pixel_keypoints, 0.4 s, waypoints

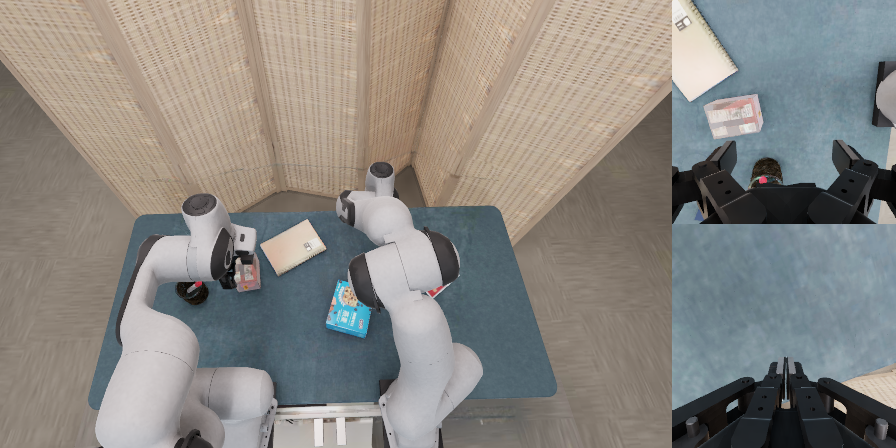R 142 -17 1354, 3 43 90, -93 -33 18, 2. L -284 131 1025, -1 53 85, 1 85 -53, 85. Camera 1268, 0 -50 -86

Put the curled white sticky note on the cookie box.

R537500465534521470532522466
